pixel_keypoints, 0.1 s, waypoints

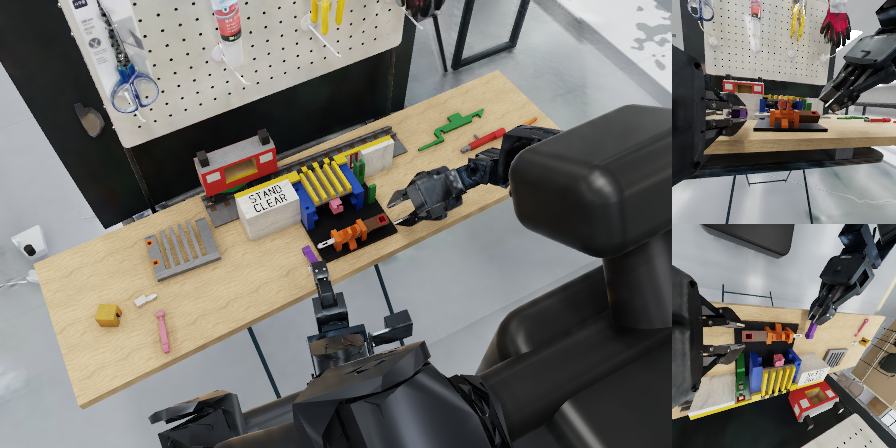R 121 -24 1118, -62 34 71, -41 -91 7, 27. L -29 87 1078, -22 -73 64, 8 64 76, 14. Camera 1080, 0 -56 -83

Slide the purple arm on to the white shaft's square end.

R611446500570500500557462500 L503654509490575501489566511
